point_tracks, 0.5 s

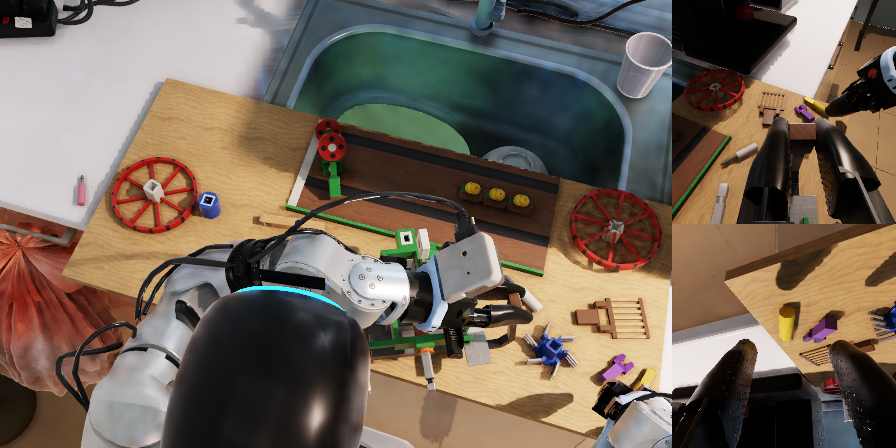R 322 197 793, 30 7 95, -79 -55 29, 50. L 180 80 733, 94 10 34, 10 85 -52, 16. Camera 860, 0 -47 -88
0: (645.4, 428.3, 0.679)
1: (664.3, 427.2, 0.783)
2: (605.9, 387.3, 0.804)
10: (407.7, 295.7, 0.693)
11: (520.6, 320.4, 0.724)
12: (512.5, 287.8, 0.743)

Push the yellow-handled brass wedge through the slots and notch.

0: (645.7, 428.5, 0.679)
1: (664.6, 427.3, 0.783)
2: (606.2, 387.4, 0.803)
10: (396.1, 306.3, 0.702)
11: (493.7, 327.2, 0.756)
12: (489.6, 309.2, 0.765)
